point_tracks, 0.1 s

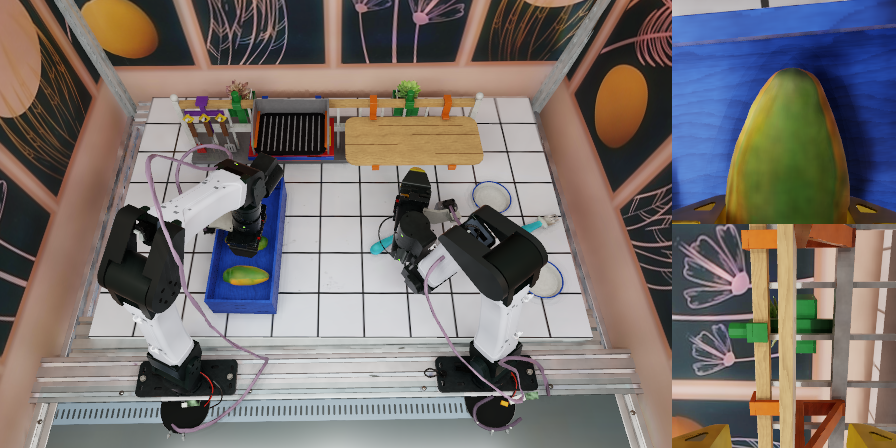R 173 -101 970, 19 -88 44, 1 45 89, 44. L -200 37 991, -17 46 87, 11 -87 48, 34. Camera 945, 0 -48 -88
0: (408.3, 226.1, 0.917)
1: (416.6, 170.1, 0.942)
2: (412.3, 185.9, 0.999)
10: (246.8, 215.1, 0.887)
11: (249.6, 230.1, 1.004)
12: (244.7, 251.3, 0.978)

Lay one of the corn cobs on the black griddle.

0: (408.4, 226.1, 0.917)
1: (416.6, 170.1, 0.942)
2: (412.3, 185.9, 0.999)
10: (242.1, 205.5, 0.850)
11: (245.2, 223.5, 0.965)
12: (240.6, 242.7, 0.943)
